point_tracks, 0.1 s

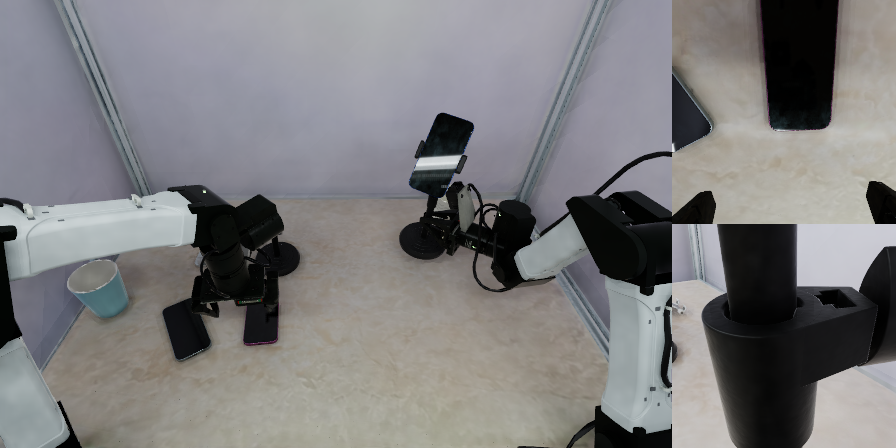R 210 -11 829, -79 -35 51, 61 -56 56, 16. L -172 156 664, 0 69 72, 99 -8 8, 91. Camera 661, 0 -77 -64
0: (478.2, 238.5, 0.768)
1: (423.3, 223.4, 0.819)
2: (430.6, 214.9, 0.839)
10: (228.9, 269.7, 0.577)
11: (273.0, 305.3, 0.668)
12: (212.1, 311.6, 0.659)

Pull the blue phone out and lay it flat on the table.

0: (451.6, 219.6, 0.769)
1: (398.8, 202.6, 0.811)
2: (402.7, 197.4, 0.823)
10: (228.9, 269.7, 0.577)
11: (273.1, 305.3, 0.668)
12: (211.9, 311.6, 0.659)
